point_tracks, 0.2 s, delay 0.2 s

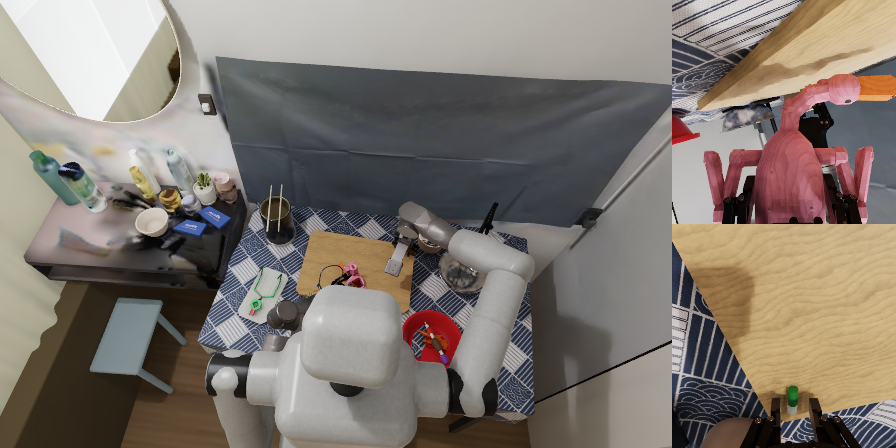R 239 96 1386, 8 41 91, -88 -40 26, 26. L 61 195 1222, 78 -23 59, -45 -85 26, 62. Camera 1243, 0 -56 -83
0: (407.2, 238.6, 1.277)
1: (410.5, 254.3, 1.381)
2: (398.3, 248.8, 1.392)
10: (324.9, 300.6, 1.151)
11: (349.8, 275.5, 1.232)
12: (362.1, 299.3, 1.211)

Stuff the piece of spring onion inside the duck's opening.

0: (407.1, 240.4, 1.290)
1: (410.1, 255.8, 1.393)
2: (398.7, 250.6, 1.404)
10: (324.9, 300.6, 1.151)
11: (352.9, 281.4, 1.227)
12: (359.0, 293.4, 1.216)
